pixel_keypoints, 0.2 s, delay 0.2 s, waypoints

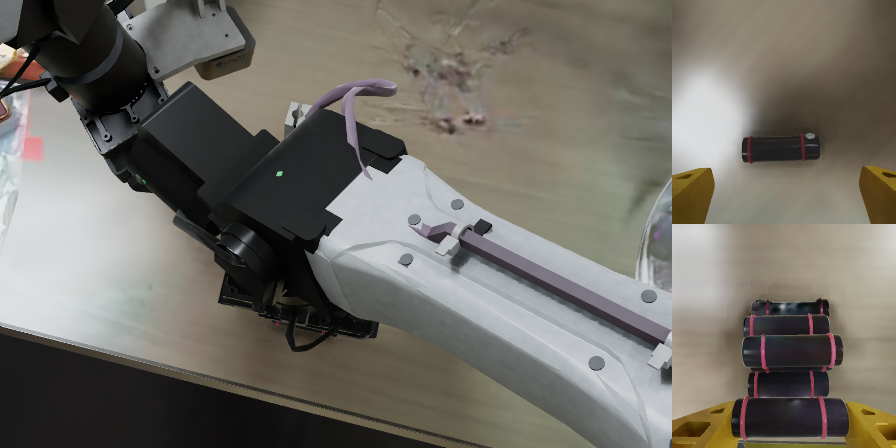R -19 42 673, 2 17 98, 98 20 -6, 50. L -142 -79 732, 17 28 95, 51 80 -33, 75. Camera 703, 4 -40 -92

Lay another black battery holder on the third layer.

R461558513433578511514606511 L254254514343420514292290511
